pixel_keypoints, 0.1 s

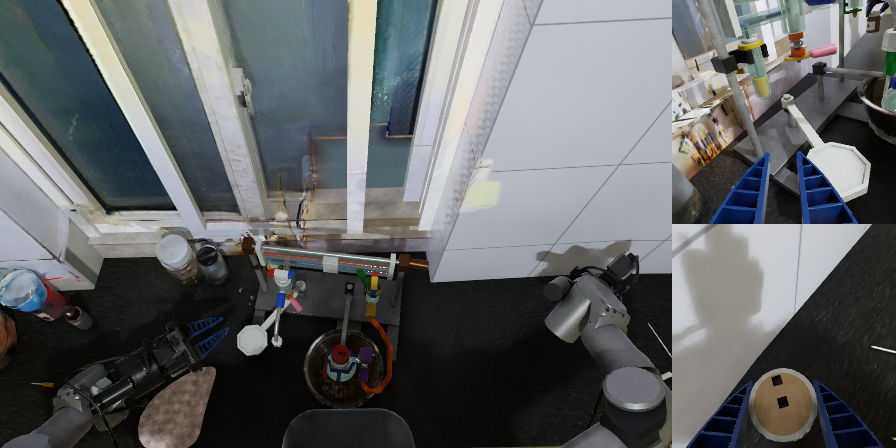R 615 142 1259, 57 -8 82, 63 69 -37, 48. L -258 229 1210, 81 -43 39, 55 79 -26, 21. Camera 1316, -2 -45 -89

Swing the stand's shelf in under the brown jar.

R753605500758585494766597507 L328690502384668502375640504
